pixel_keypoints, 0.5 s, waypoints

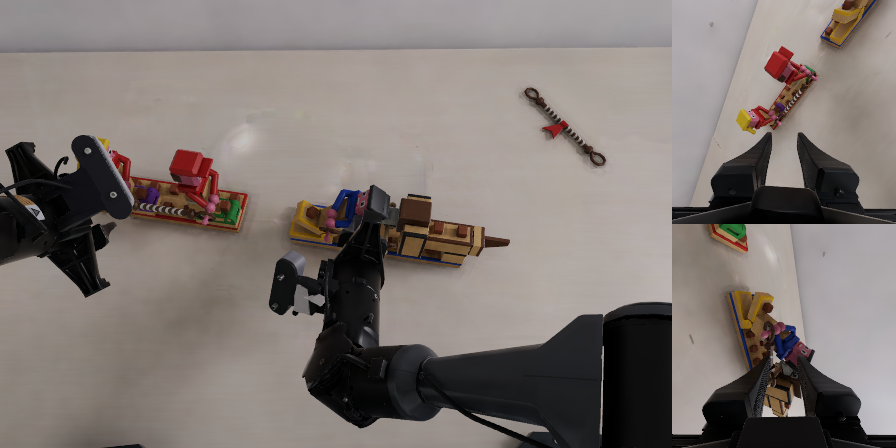R 28 16 645, 8 -57 82, 20 -79 -57, 34. L -275 -13 585, 5 -12 99, 44 90 8, 33. Camera 698, 0 -47 -88

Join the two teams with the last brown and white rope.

R498483342502431375514361365 L195503500274517501250450500
